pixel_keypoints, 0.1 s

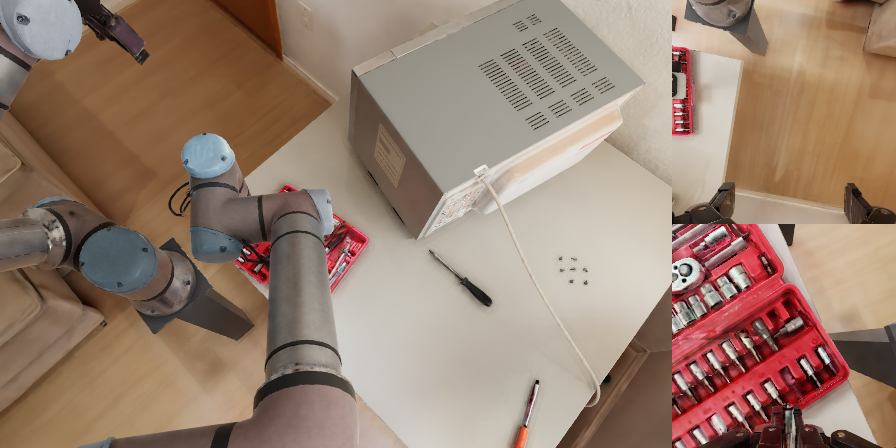R -202 5 915, 0 36 93, -94 31 -12, 9. L -369 -310 710, 10 21 97, -82 -54 20, 88. Camera 928, 0 -36 -93

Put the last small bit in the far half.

R402492511418516511411526509 L242160500271218499312257501
